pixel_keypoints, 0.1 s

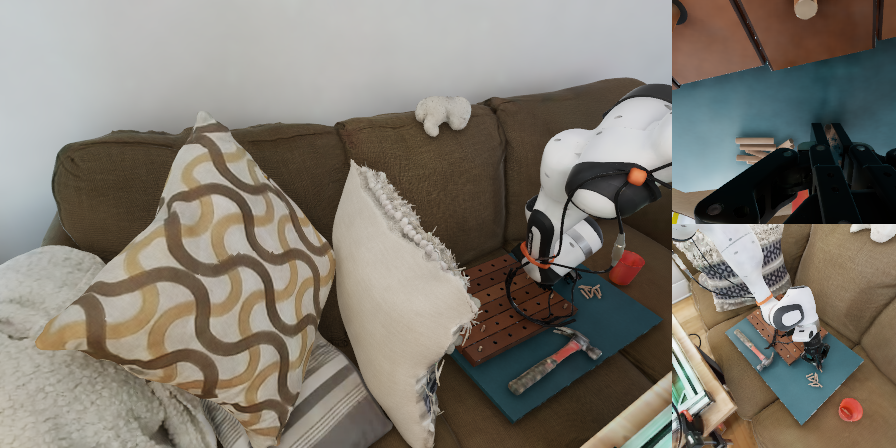R 666 156 1206, 52 61 60, -18 -60 78, 10. Camera 880, 5 -80 -60

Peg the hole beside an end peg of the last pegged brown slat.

R722544501733582504728576498
